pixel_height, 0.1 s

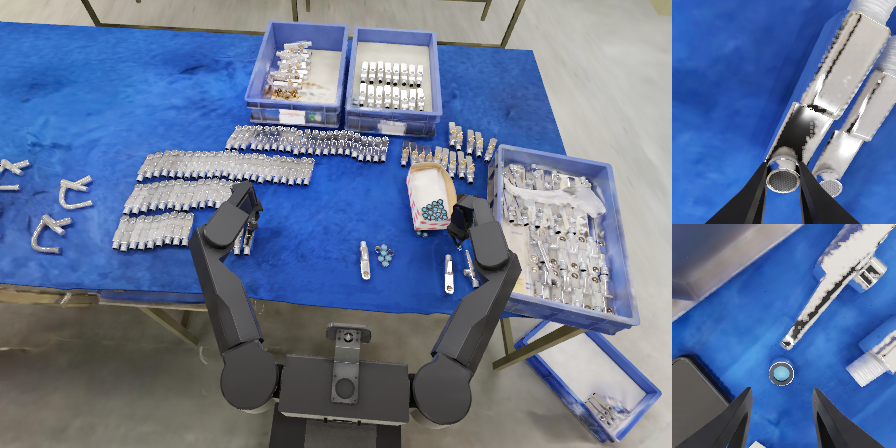R 464 1166 639, 17 96 -20, -75 0 -66, 44. L -305 1172 710, -1 99 -14, -92 -6 -39, 23. Camera 1220, 1 86 52, 100 -1 0

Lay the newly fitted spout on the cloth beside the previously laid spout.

R460239056503500502501 L249219060504498499488
